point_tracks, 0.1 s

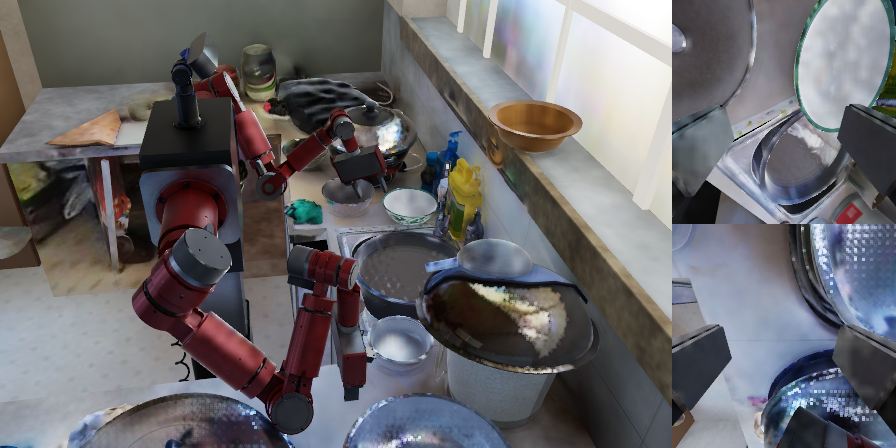R 24 313 1218, 0 82 58, 15 57 -81, 78. L 116 -110 1950, 39 76 51, 90 -20 -39, 78. Camera 1134, 0 -83 -56
0: (348.1, 335.8, 1.149)
1: (343.8, 359.3, 1.258)
2: (351.8, 396.6, 1.179)
10: (357.7, 160.1, 1.888)
11: (385.4, 186.8, 1.931)
12: (357.8, 193.5, 1.969)

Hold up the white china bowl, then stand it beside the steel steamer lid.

10: (360.8, 162.9, 1.887)
11: (389.8, 185.9, 1.938)
12: (362.4, 197.2, 1.962)
